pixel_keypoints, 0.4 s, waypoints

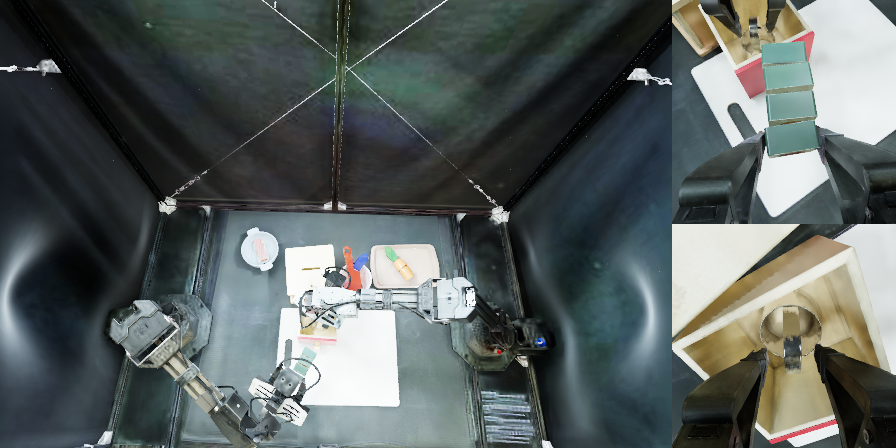R -52 279 1157, -3 42 91, 86 48 -19, 35. L -107 398 1013, 35 -25 90, 85 48 -20, 36. Camera 1241, 2 -43 -90

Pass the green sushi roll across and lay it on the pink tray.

R483616444473625450492642448 L436775500462731504456725497
